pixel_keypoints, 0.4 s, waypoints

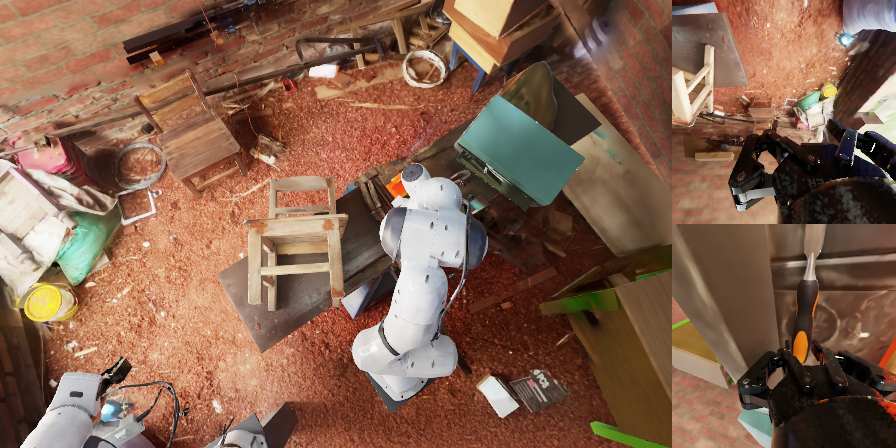R 371 -42 1447, 41 33 85, -48 -71 51, 44. L -538 341 890, -26 -11 96, -84 51 -17, 88. Camera 1389, 0 -30 -95

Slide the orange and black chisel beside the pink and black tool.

R591465498596490507592484492
